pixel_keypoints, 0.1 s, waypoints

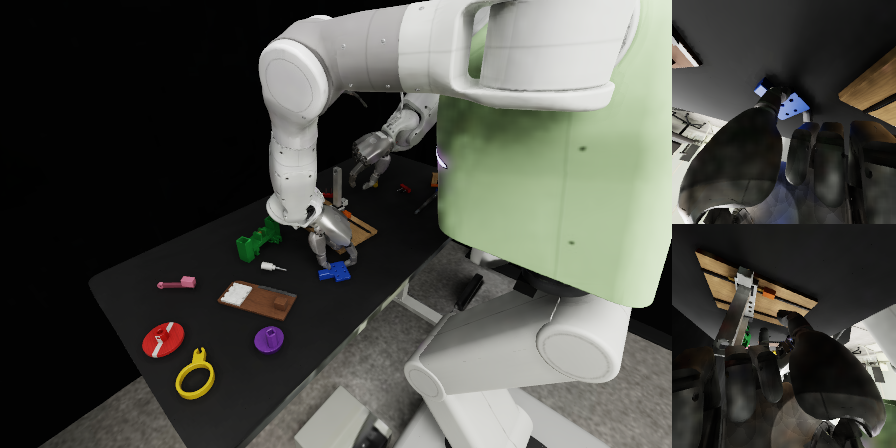R 71 -118 947, -34 81 47, 89 13 43, 27, tips -45 -78 197, -43 -112 197, -24 -79 96, -4 -83 91, 16 -88 80. L 1 105 809, -1 81 58, 94 -19 27, 36, tips -45 73 198, -46 118 198, -25 76 99, -5 79 94, 14 82 85. Camera 564, 0 -82 -57

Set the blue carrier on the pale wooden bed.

R539388500515440498531445502t500500500i500501500 L501490480504546475497549487t500499500i500500500
